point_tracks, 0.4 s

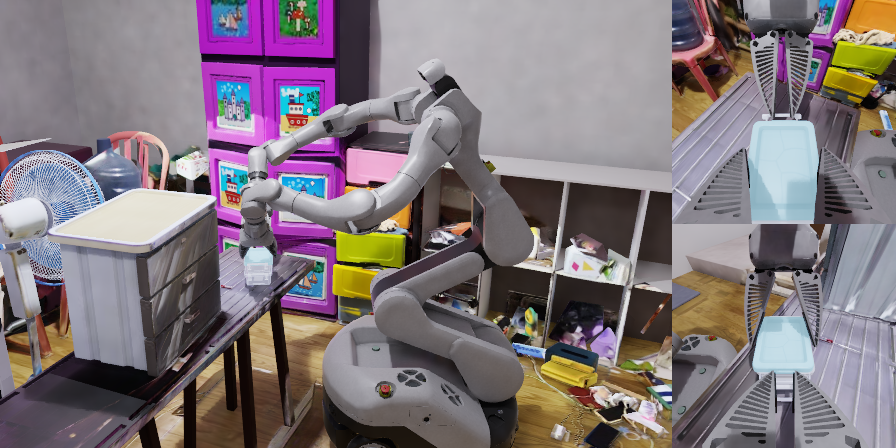R -262 69 2056, 7 91 -42, -100 3 -9, 23. L -253 100 1987, -6 50 86, 100 -3 9, 95. Base. Camera 862, 0 -94 -34
0: (258.5, 212.6, 2.106)
1: (265.2, 244.1, 2.058)
2: (252.6, 244.5, 2.054)
10: (256.9, 236.8, 1.883)
11: (276.3, 253.8, 1.992)
12: (241.2, 254.9, 1.982)
base: (0.000, 0.000, 0.000)

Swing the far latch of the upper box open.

0: (258.5, 213.1, 2.108)
1: (265.3, 244.6, 2.059)
2: (252.5, 245.0, 2.056)
10: (256.9, 236.6, 1.884)
11: (274.9, 253.8, 1.992)
12: (242.7, 254.8, 1.983)
